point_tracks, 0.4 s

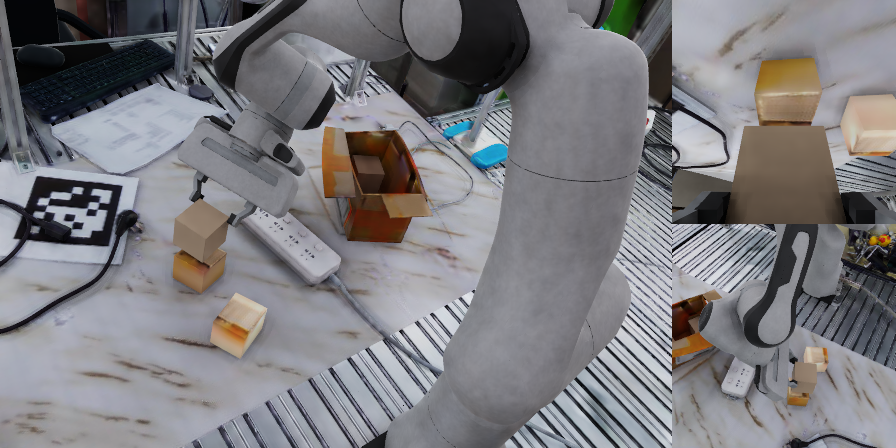R -191 -26 918, -51 86 -6, 85 50 -17, 60. Camera 815, 24 -68 -69
0: (255.2, 144.0, 0.925)
1: (195.7, 195.6, 0.925)
2: (236.4, 220.3, 0.911)

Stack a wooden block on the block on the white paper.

0: (253.6, 147.0, 0.934)
1: (204.7, 204.1, 0.931)
2: (224.3, 216.1, 0.923)
